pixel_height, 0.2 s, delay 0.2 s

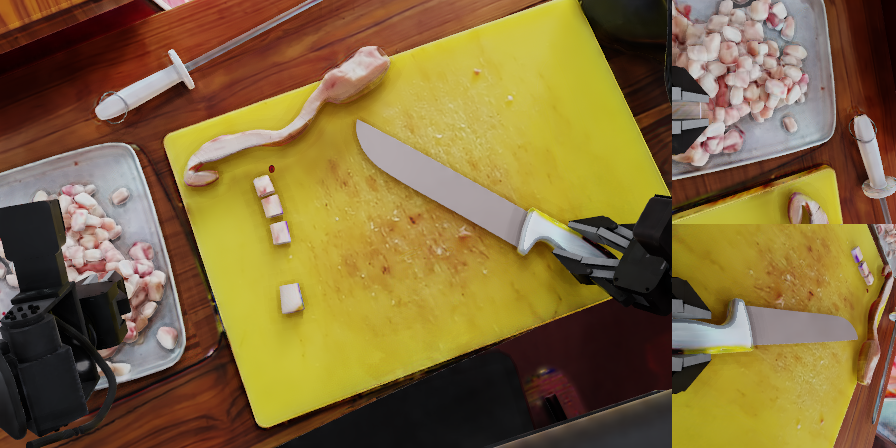R 270 796 137, -59 72 37, 53 -1 85, 30. L -255 780 87, -7 91 41, 98 0 18, 14. Camera 836, 0 98 20, 100 0 0

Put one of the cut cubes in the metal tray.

R575245041500500501526 L103288057500500500517
